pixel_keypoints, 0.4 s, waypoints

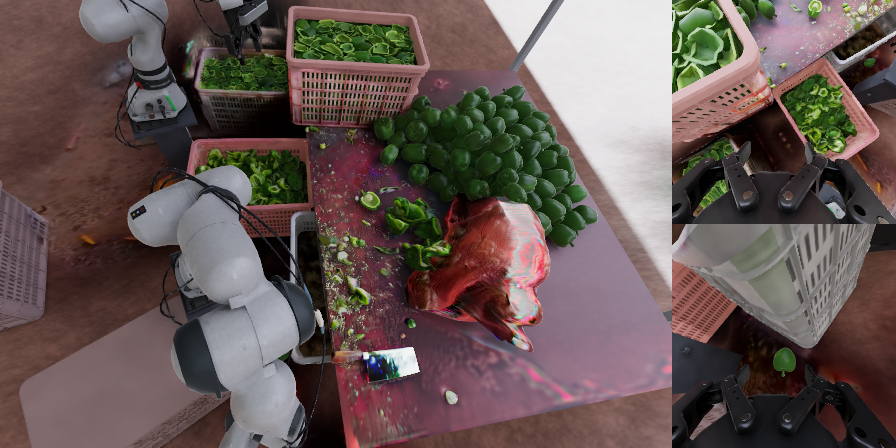R -202 483 1030, 13 -20 97, 59 80 9, 89. L -295 -577 1056, 14 57 81, -47 76 -46, 89. Camera 1302, 9 -47 -88

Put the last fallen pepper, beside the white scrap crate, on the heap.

R433720629437675619454705611 L403197500
